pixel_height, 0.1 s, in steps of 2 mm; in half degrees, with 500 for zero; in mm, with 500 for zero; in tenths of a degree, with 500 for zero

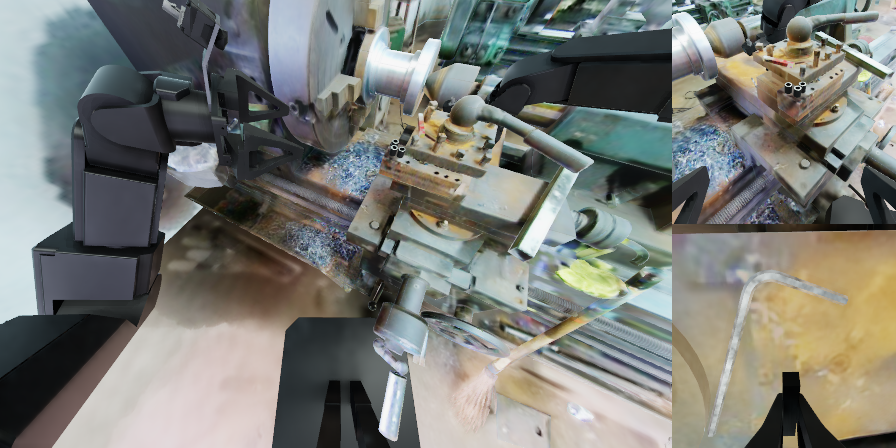R 345 360 435, 4 99 16, 49 -16 85, 8. L -74 178 261, 89 35 28, 30 1 -95, 100. Base. Camera 1376, -1 87 50, 100 1 0

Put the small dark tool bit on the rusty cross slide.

R466151503499501500492 L287129599500500500499 B500500500
